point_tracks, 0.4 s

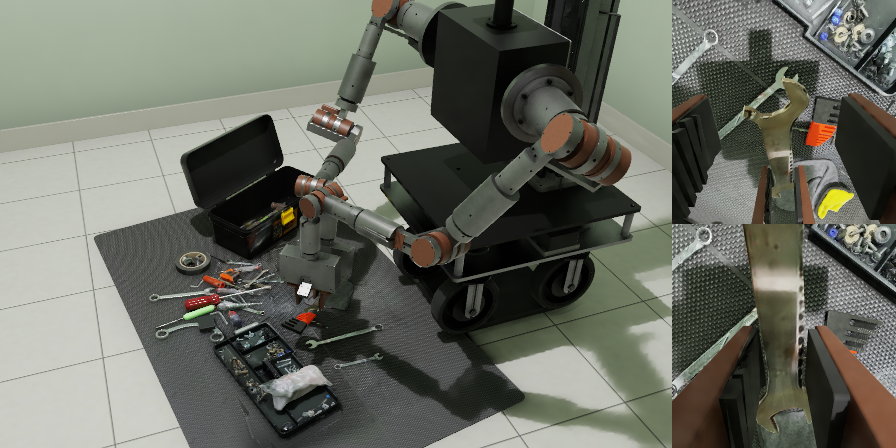R -41 185 1926, -10 94 34, -94 -20 28, 18. L -64 195 1849, -1 83 56, -94 -21 28, 54. Camera 1381, 0 -83 -56
0: (324.9, 251.9, 1.885)
1: (327.3, 295.5, 1.920)
2: (313.9, 292.2, 1.931)
10: (310.4, 263.0, 1.782)
11: (297.3, 297.3, 1.860)
12: (324.3, 304.1, 1.839)

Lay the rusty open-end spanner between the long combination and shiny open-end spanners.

0: (324.7, 251.9, 1.885)
1: (323.9, 294.7, 1.922)
2: (316.8, 293.0, 1.928)
10: (311.1, 270.1, 1.798)
11: (298.3, 303.8, 1.876)
12: (325.1, 310.6, 1.855)
